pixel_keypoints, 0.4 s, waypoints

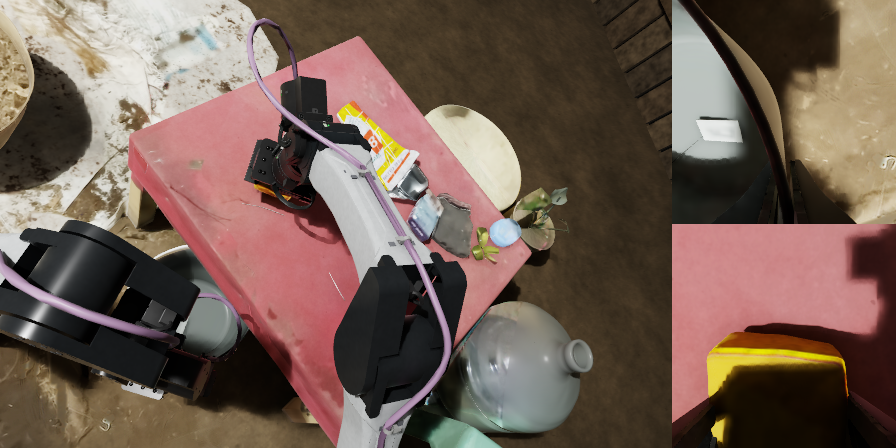R -101 -77 770, -34 7 94, 90 32 30, 60. L -294 245 797, -8 34 94, -26 90 -35, 5. Camera 698, 41 -34 -85

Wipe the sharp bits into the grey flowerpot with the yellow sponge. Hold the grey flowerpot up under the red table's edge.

R442471469412470483449502470 L313702500332717501336700498
